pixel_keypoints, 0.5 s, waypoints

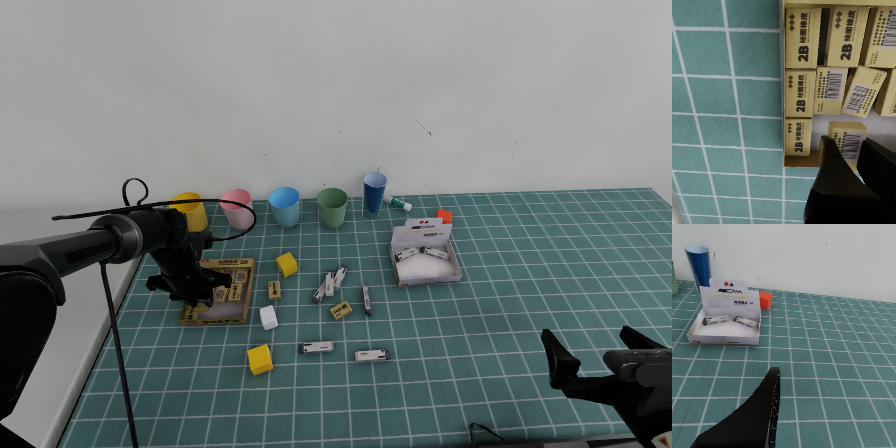R 360 162 429, 7 -47 88, 99 -8 -12, 100. L -267 152 604, -1 66 75, 100 -3 4, 20. Camera 603, 1 -66 -75

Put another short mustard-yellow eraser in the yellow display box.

R826804500707672500798668500 L347579505378624507361626506
